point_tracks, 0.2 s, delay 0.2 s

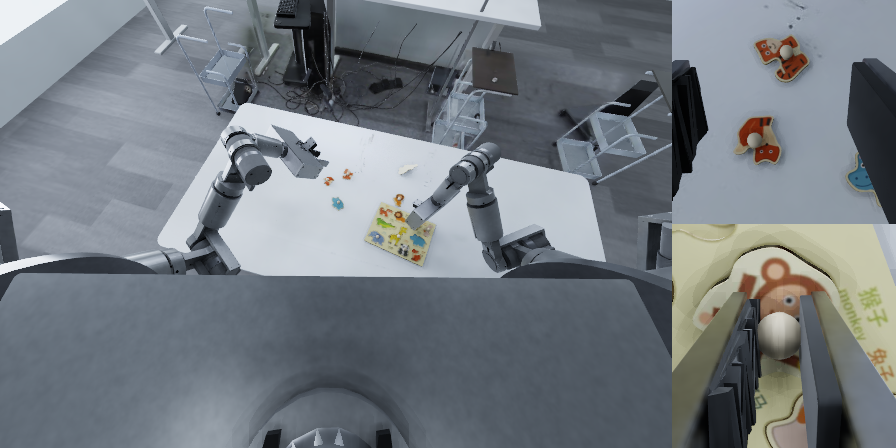R 301 -8 806, -2 38 92, 79 -56 25, 11. L -50 -214 714, 55 -11 83, 59 75 -30, 40. Base. Head 0 68. Camera 765, 2 -39 -92
0: (431.2, 207.1, 0.695)
1: (414.6, 224.3, 0.802)
2: (420.5, 219.6, 0.810)
10: (294.8, 152.9, 0.615)
11: (326.2, 164.9, 0.705)
12: (315.6, 152.8, 0.723)
base: (0.000, 0.000, 0.000)
head: (0.000, 1.184)

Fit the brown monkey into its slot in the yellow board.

0: (430.2, 208.1, 0.702)
1: (414.3, 224.8, 0.810)
2: (419.5, 220.6, 0.817)
10: (294.7, 152.8, 0.615)
11: (326.1, 164.8, 0.705)
12: (315.6, 152.8, 0.723)
head: (0.000, 1.183)
